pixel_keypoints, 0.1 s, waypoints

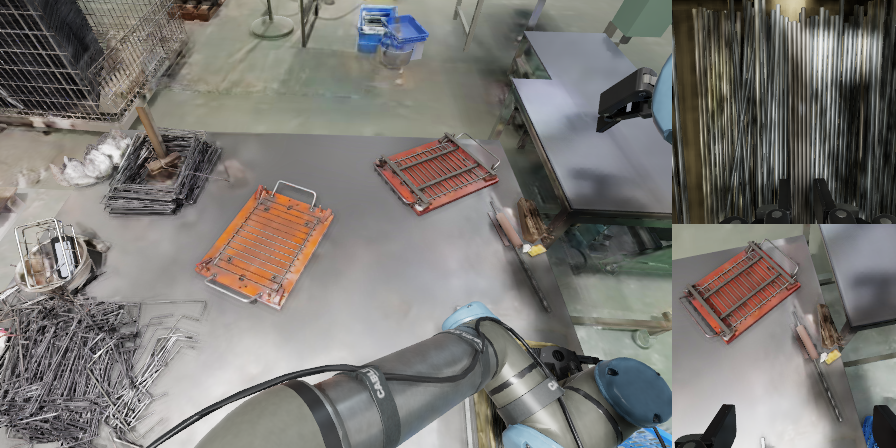R 394 -121 443, 11 15 98, 97 20 -14, 88. L 366 380 655, 3 57 82, 99 6 -8, 18. Camera 768, 0 -60 -80

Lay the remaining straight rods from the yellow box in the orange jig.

R877284500755353500844372500 L717780503692793504681791502
